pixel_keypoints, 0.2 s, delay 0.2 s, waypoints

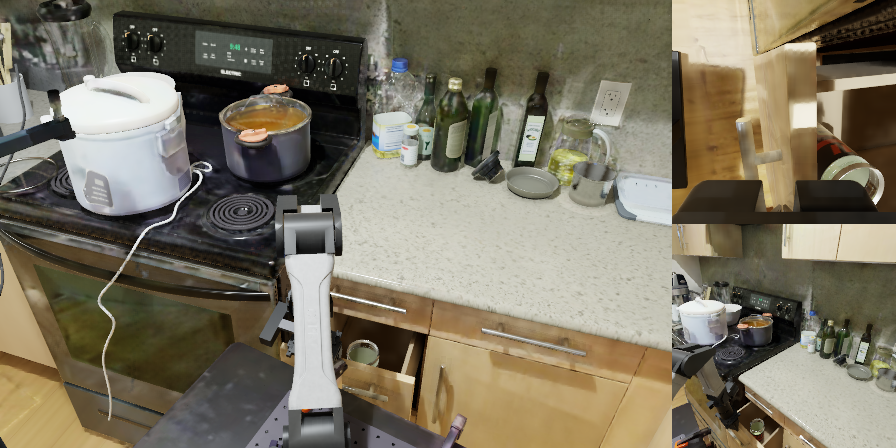R 0 308 1145, 3 66 75, 38 -70 60, 2. Camera 1189, 0 -82 -58

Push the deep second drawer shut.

R504682525512710538515691535
